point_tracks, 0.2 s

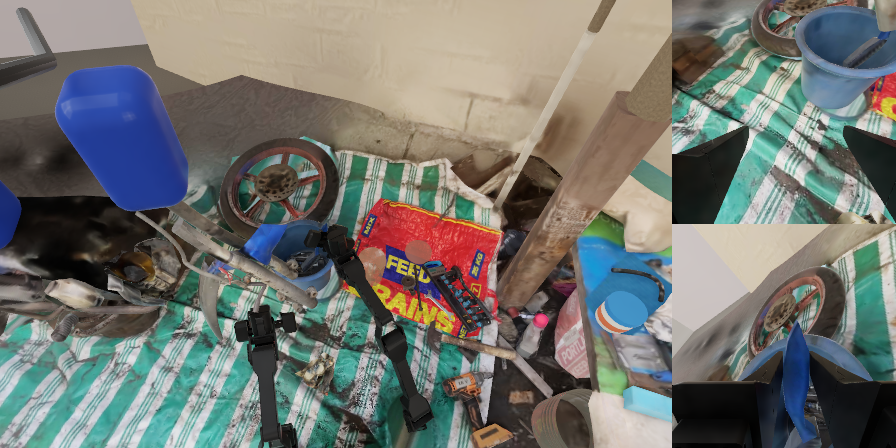R -48 31 1475, -37 -50 78, 83 19 52, 19. L -228 306 1317, -14 -22 96, 98 -16 11, 86. Camera 1518, 0 -59 -81
0: (335.1, 250.5, 1.382)
1: (318.4, 231.5, 1.465)
2: (327.3, 233.4, 1.485)
10: (265.7, 335.1, 1.201)
11: (282.7, 314.3, 1.323)
12: (250.4, 320.2, 1.311)

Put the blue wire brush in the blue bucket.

0: (329.5, 252.6, 1.405)
1: (315.0, 235.0, 1.494)
2: (319.9, 234.8, 1.503)
